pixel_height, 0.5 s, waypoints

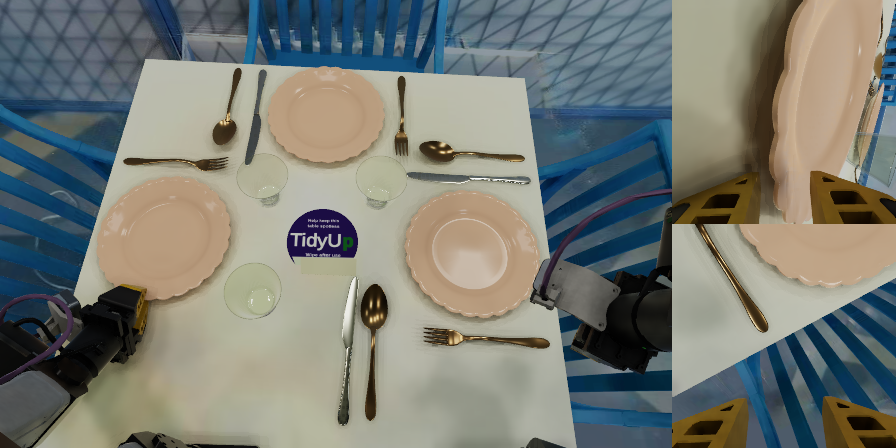R 316 537 91, 6 98 16, 48 -17 86, 34. L -313 674 151, 24 55 80, 14 -83 54, 21. Camera 698, 0 92 38, 100 0 0

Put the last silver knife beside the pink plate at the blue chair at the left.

R590322161500500500499 L131324095470510499505
